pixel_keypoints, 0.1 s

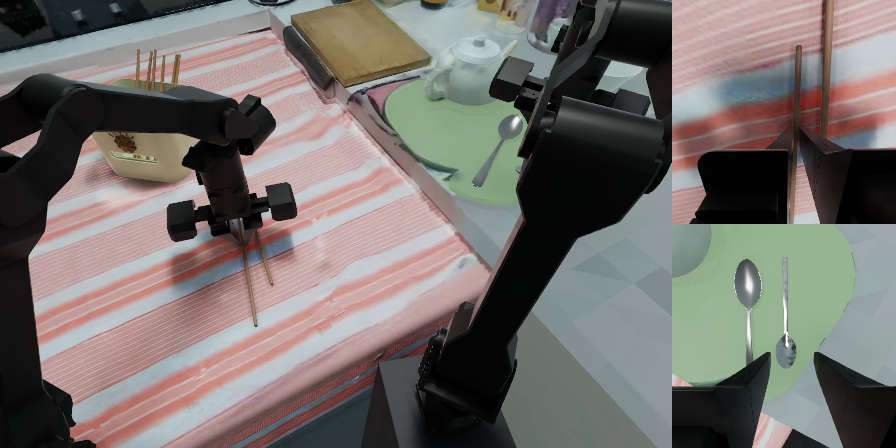R 316 -140 623, 16 41 90, 84 42 -34, 39. L -155 27 687, 0 65 76, 97 -20 17, 3. Camera 565, 0 -63 -78

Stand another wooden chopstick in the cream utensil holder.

R740270500691349501733371499 L390440490410517491399521493
